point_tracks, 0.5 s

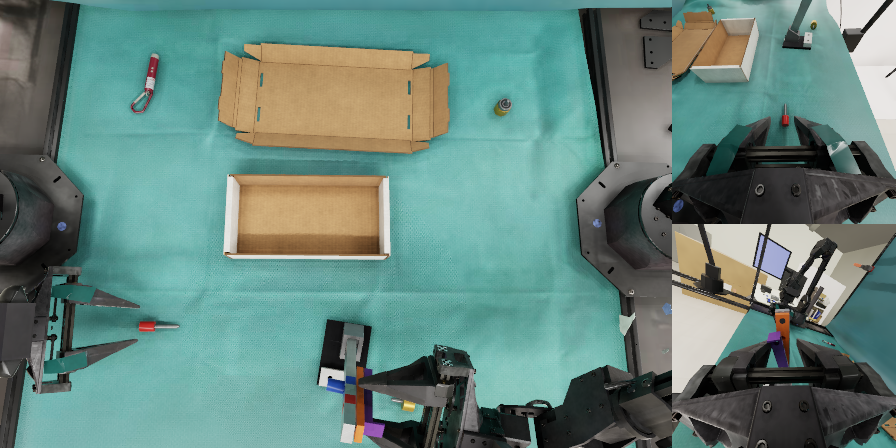R 32 200 507, -99 -16 3, 15 -96 -22, 42. L -285 135 618, 83 9 56, 2 98 -19, 40. Camera 684, 2 -20 -98
0: (472.6, 423.1, 0.503)
1: (360.6, 428.2, 0.514)
2: (369.9, 379.0, 0.500)
10: (18.4, 326.9, 0.551)
11: (124.3, 346.8, 0.612)
12: (127.4, 301.6, 0.624)

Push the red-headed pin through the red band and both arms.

0: (472.6, 423.1, 0.503)
1: (363.7, 411.9, 0.509)
2: (366.7, 396.1, 0.505)
10: (35.6, 331.0, 0.571)
11: (136.8, 348.7, 0.633)
12: (138.9, 305.1, 0.644)
